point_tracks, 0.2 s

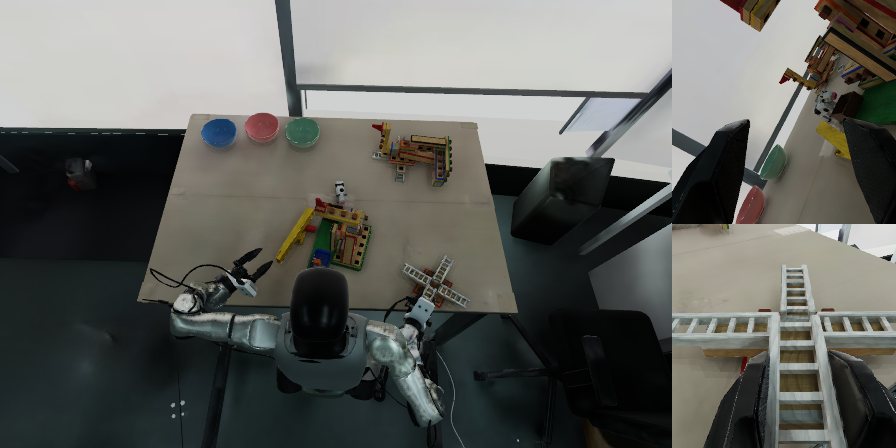R 275 222 1118, 52 -59 62, 84 49 -23, 31. L -204 98 1056, 77 -61 17, 41 69 59, 53. Camera 1139, 2 -48 -88
0: (411.1, 327.2, 1.043)
1: (419.1, 292.6, 1.124)
2: (434.2, 301.7, 1.112)
10: (230.1, 284.7, 1.035)
11: (271.2, 266.0, 1.078)
12: (257.9, 249.8, 1.034)

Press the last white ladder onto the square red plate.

0: (411.0, 328.2, 1.044)
1: (423.8, 296.6, 1.122)
2: (429.7, 300.2, 1.117)
10: (230.2, 284.7, 1.036)
11: (271.3, 266.0, 1.078)
12: (257.8, 249.7, 1.034)
